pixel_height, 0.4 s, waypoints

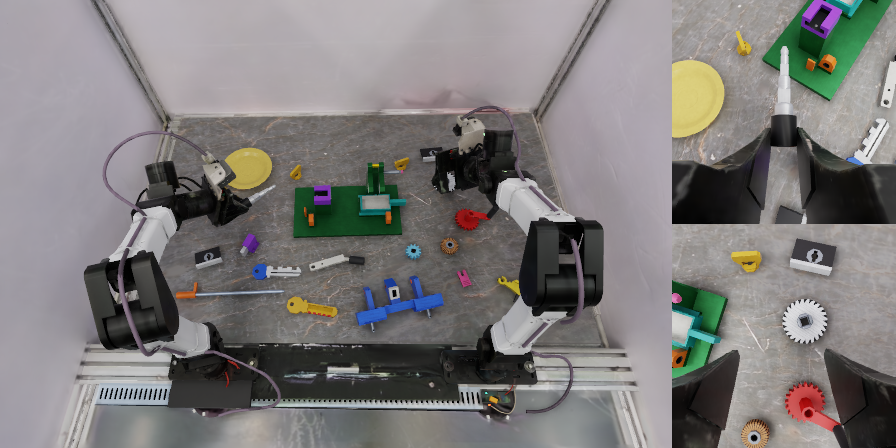R 262 847 600, -31 63 71, 94 8 34, 86. L -254 826 512, 74 44 51, 57 0 -82, 24. Camera 962, -3 88 48, 100 3 0

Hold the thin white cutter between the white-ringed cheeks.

R452172087492523491501 L241193181510491489477
